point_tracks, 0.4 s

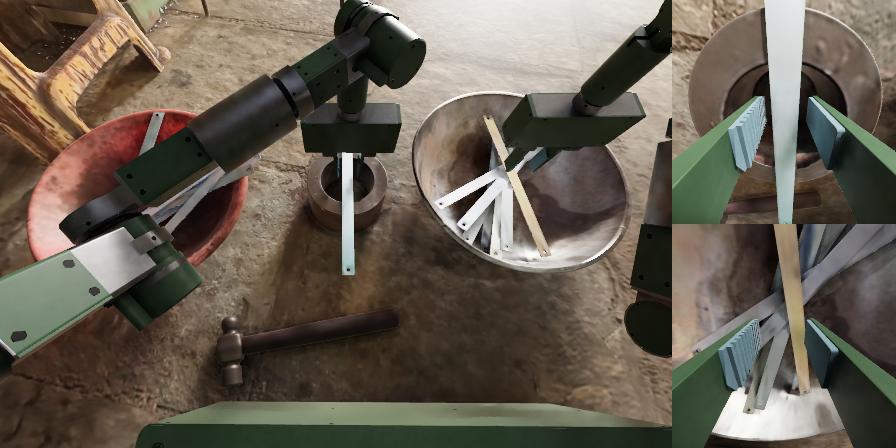R 349 -114 554, 1 35 94, 100 -1 -1, 40. L 24 -108 595, 0 42 91, 100 1 -1, 36. Camera 579, 0 -43 -90
0: (569.9, 119.1, 0.442)
1: (507.0, 162.9, 0.555)
2: (539.4, 162.5, 0.554)
10: (350.2, 126.8, 0.486)
11: (361.9, 169.8, 0.595)
12: (333.7, 169.7, 0.595)

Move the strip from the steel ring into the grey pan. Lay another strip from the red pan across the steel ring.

0: (563.1, 112.3, 0.430)
1: (500.5, 158.5, 0.543)
2: (533.4, 158.0, 0.542)
10: (346.9, 121.3, 0.475)
11: (359.5, 166.2, 0.584)
12: (330.8, 166.0, 0.585)
